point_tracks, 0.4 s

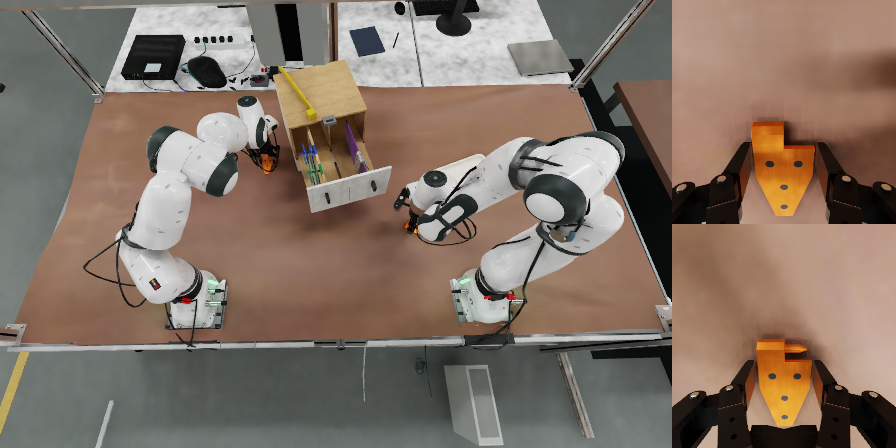R 309 8 1283, 2 42 91, 50 -79 35, 55. L -306 -285 1432, 2 42 91, 100 0 -2, 55. Camera 1192, -2 -41 -91
0: (419.0, 212.6, 1.174)
1: (408.8, 233.4, 1.270)
2: (416.4, 218.7, 1.296)
10: (261.7, 143.3, 1.323)
11: (276.1, 160.6, 1.431)
12: (259.5, 160.6, 1.433)

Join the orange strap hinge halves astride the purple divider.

0: (418.8, 212.7, 1.174)
1: (408.9, 233.2, 1.271)
2: (416.1, 219.1, 1.296)
10: (261.5, 143.1, 1.320)
11: (275.6, 160.5, 1.428)
12: (259.8, 160.5, 1.429)
